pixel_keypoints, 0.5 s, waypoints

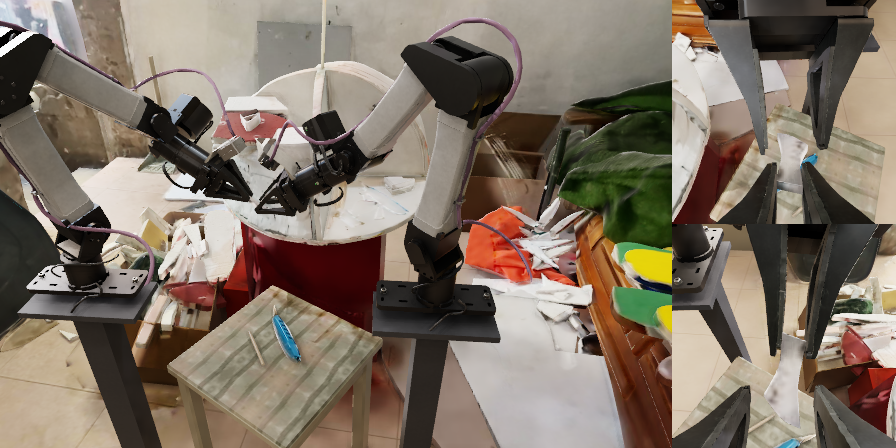R -143 -40 936, -87 38 32, 9 -51 85, 35. L -181 -59 938, 82 56 13, -18 46 -87, 13. Camera 1158, 0 -85 -52

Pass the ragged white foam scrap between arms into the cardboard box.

R493423488437472485443450491 L337396509389449522391443510
